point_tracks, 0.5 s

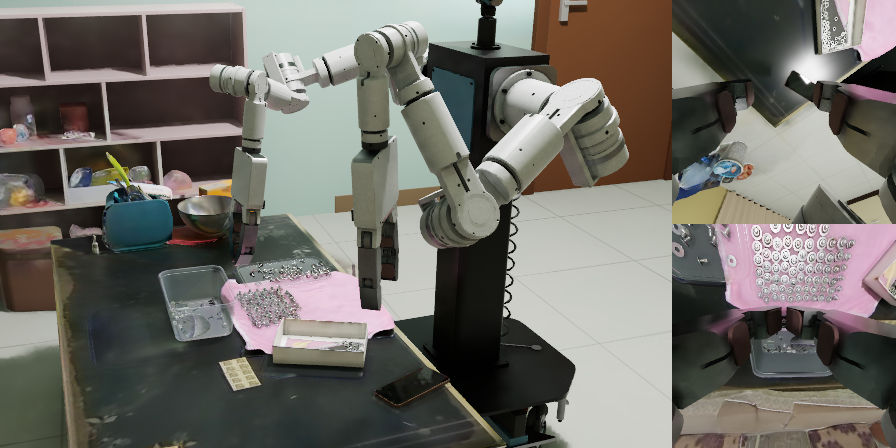R -242 96 1990, -12 97 22, 35 25 -90, 15. L 83 123 1488, 5 92 39, 36 -38 85, 102. Camera 887, 0 -94 -34
0: (244.6, 216.1, 1.963)
1: (238.3, 260.3, 2.006)
2: (241.5, 264.3, 1.974)
10: (378.3, 230.9, 1.441)
11: (389.9, 275.0, 1.540)
12: (369.9, 304.4, 1.436)

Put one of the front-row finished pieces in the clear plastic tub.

0: (214.8, 238.3, 1.937)
1: (204.2, 283.4, 1.968)
2: (207.0, 287.1, 1.937)
10: (378.8, 231.6, 1.444)
11: (390.6, 275.4, 1.543)
12: (370.6, 305.0, 1.439)
